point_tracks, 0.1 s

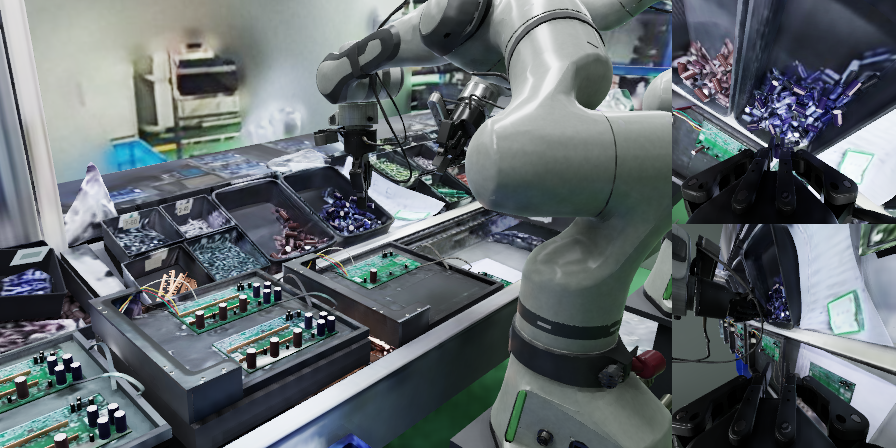R 242 -137 1380, -51 81 -29, 42 54 73, 26. L 61 -50 1356, 5 98 21, 26 -22 94, 12. Camera 521, 0 -93 -36
0: (462.7, 126.5, 1.416)
1: (436.7, 159.4, 1.364)
2: (442.5, 171.3, 1.397)
10: (360.6, 150.0, 1.331)
11: (364.2, 201.1, 1.371)
12: (361.1, 203.7, 1.341)

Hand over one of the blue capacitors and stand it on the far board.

0: (459.1, 127.7, 1.398)
1: (431.3, 160.4, 1.347)
2: (437.7, 172.8, 1.380)
10: (355.1, 149.0, 1.307)
11: (363.5, 200.3, 1.346)
12: (362.4, 202.4, 1.327)
